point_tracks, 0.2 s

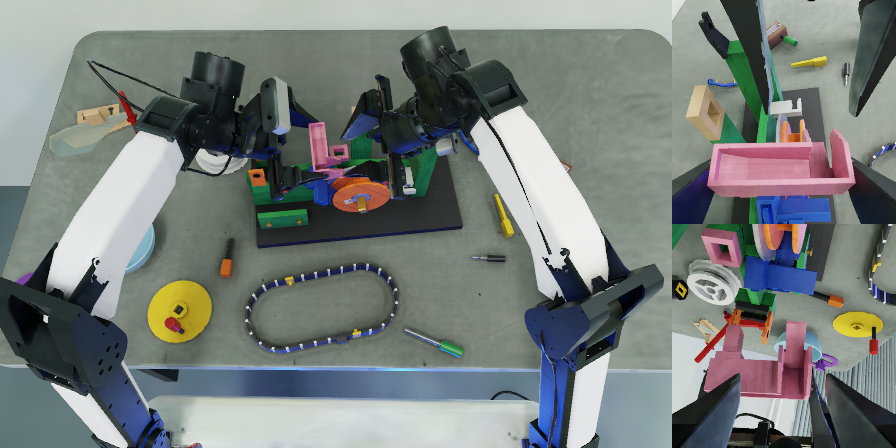R 18 -98 699, -67 23 71, 8 97 -23, 50. L -26 -107 722, 80 9 60, 10 96 -28, 77. Camera 851, -1 -43 -90
0: (415.2, 123.6, 0.615)
1: (346.8, 132.0, 0.708)
2: (351.2, 178.5, 0.691)
10: (243.5, 134.9, 0.650)
11: (321.2, 181.6, 0.708)
12: (315.1, 121.3, 0.735)

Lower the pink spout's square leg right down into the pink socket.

0: (440.0, 127.0, 0.593)
1: (366.6, 128.0, 0.690)
2: (375.3, 189.8, 0.673)
10: (246.0, 131.9, 0.653)
11: (322.2, 166.2, 0.715)
12: (319.0, 131.5, 0.731)
